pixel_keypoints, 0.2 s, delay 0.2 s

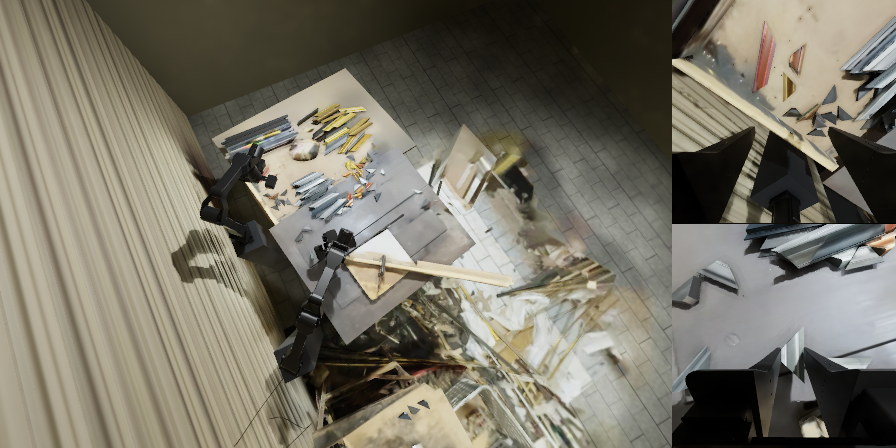R -10 91 1272, -11 -16 98, 94 -34 5, 24. L -367 -195 1294, -1 22 98, 96 27 -6, 86. Camera 1340, 0 -24 -97

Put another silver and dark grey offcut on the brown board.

R502542480495534482502531481 L418425500435444500415436500
